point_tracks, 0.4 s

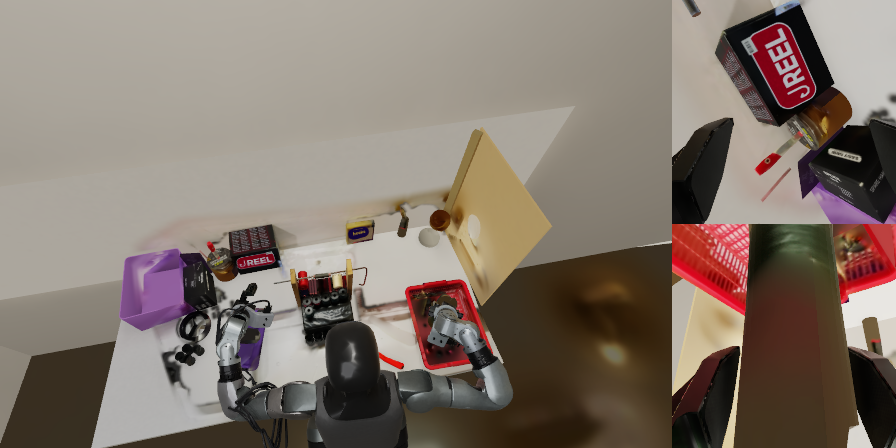R 330 255 1060, 26 0 96, -91 -34 25, 56. L -272 229 1104, 1 -31 95, -36 89 29, 81. Camera 1238, -2 -56 -83
0: (446.5, 318.5, 0.944)
1: (457.3, 313.3, 1.050)
2: (432.6, 303.1, 1.069)
10: (239.7, 318.1, 0.989)
11: (245.4, 309.7, 1.118)
12: (254.6, 283.3, 1.089)

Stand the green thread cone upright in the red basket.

0: (446.4, 318.4, 0.944)
1: (450.4, 310.5, 1.056)
2: (439.1, 305.9, 1.064)
10: (230.2, 328.6, 1.043)
11: (231.4, 346.1, 1.138)
12: (237.4, 314.2, 1.172)
